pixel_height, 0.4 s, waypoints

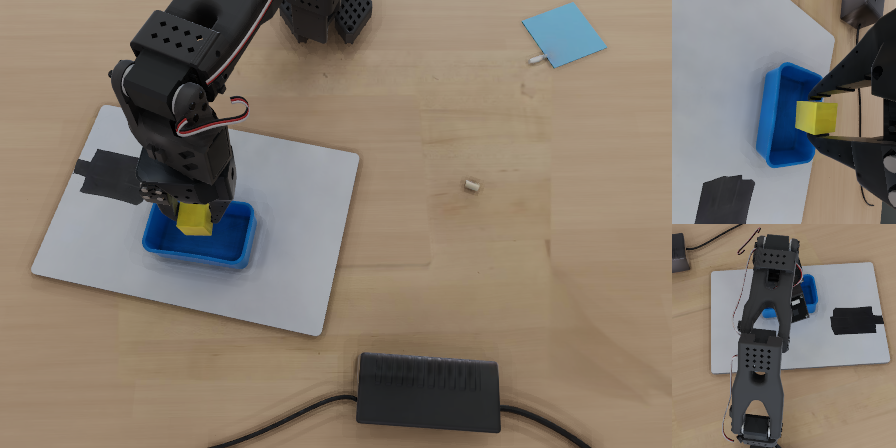R -128 385 137, -9 98 -17, 100 8 -3, 25. Camera 454, 1 95 31, 100 -1 0

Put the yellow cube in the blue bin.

R201226035497512499475
